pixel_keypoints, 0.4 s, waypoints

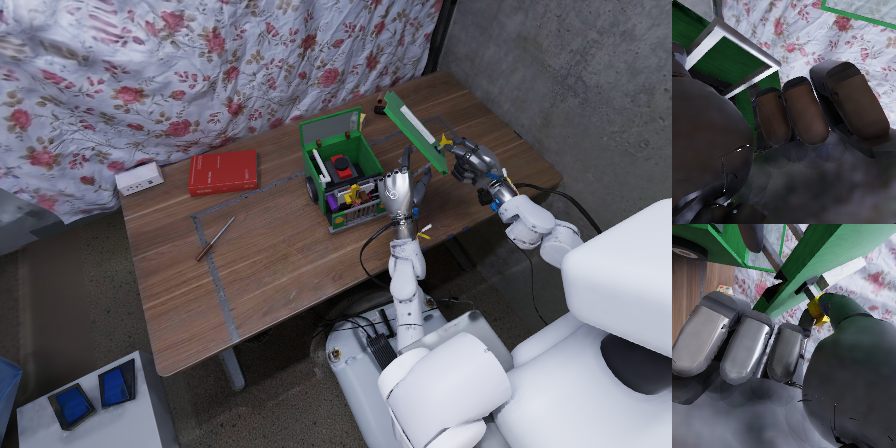R 286 -206 854, -94 -33 12, -26 43 -86, 9, tips -57 -152 228, -58 -171 227, -25 -142 141, -5 -144 132, 11 -151 128. L 217 -167 892, 37 -65 66, -71 -66 -24, 63, tips -78 128 218, -82 207 221, -35 149 126, -22 154 116, -3 163 109. Camera 963, 0 -51 -86

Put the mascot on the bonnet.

R655403501609381497609384506l500500500 L569446500575400505585416494t500500500i500500500
